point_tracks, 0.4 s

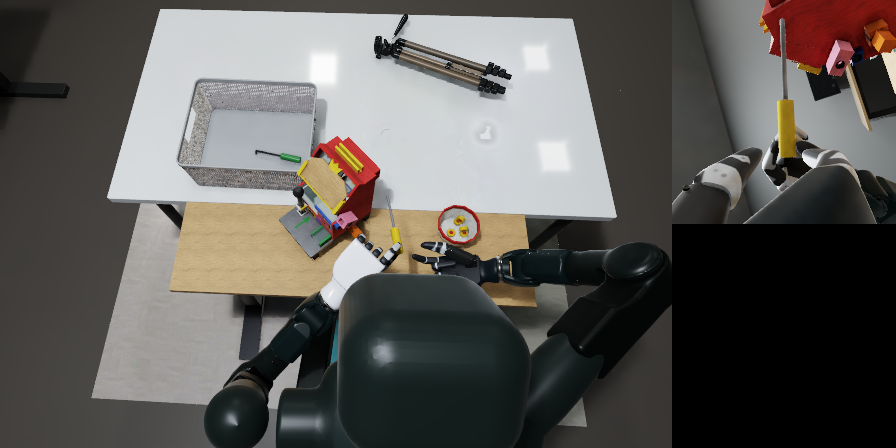R 180 60 951, -89 -46 -5, -34 60 72, 32, tips -29 54 215, -22 102 208, -28 67 143, -46 80 131, -69 90 130. L 136 52 941, 84 -42 35, 4 -58 -81, 18, tips 8 74 218, 2 114 213, 16 73 152, 34 84 140, 58 94 142. Camera 1137, -1 -39 -92
0: (465.7, 275.9, 0.956)
1: (423.7, 244.7, 0.932)
2: (412.4, 257.7, 0.969)
3: (-0.029, 0.054, 0.215)
4: (-0.022, 0.102, 0.208)
5: (-0.028, 0.067, 0.143)
6: (-0.046, 0.080, 0.131)
7: (-0.069, 0.090, 0.130)
10: (353.3, 273.4, 0.899)
11: (400.1, 243.2, 0.925)
12: (397.2, 252.7, 0.957)
13: (0.008, 0.074, 0.218)
14: (0.002, 0.114, 0.213)
15: (0.016, 0.073, 0.152)
16: (0.034, 0.084, 0.140)
17: (0.058, 0.094, 0.142)

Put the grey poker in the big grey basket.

0: (476.8, 283.9, 0.950)
1: (436.5, 250.8, 0.921)
2: (421.4, 267.1, 0.969)
3: (-0.029, 0.051, 0.215)
4: (-0.021, 0.105, 0.208)
10: (354.0, 264.1, 0.860)
11: (403.8, 235.8, 0.887)
12: (402.3, 240.8, 0.903)
